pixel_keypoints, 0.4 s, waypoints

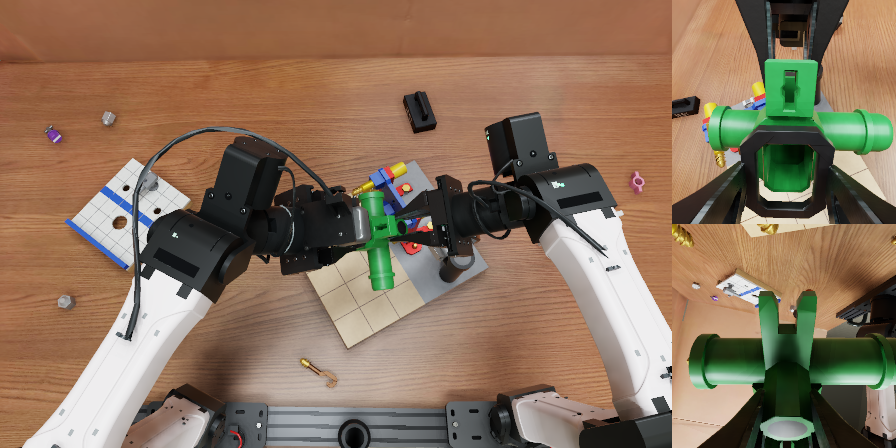R 85 7 661, -83 19 52, 12 98 -17, 26. L 12 11 641, 73 3 68, 12 98 -17, 45. Camera 888, 0 -36 -93

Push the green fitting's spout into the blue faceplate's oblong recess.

R647480500560497497563518503 L439512507513525512511503501
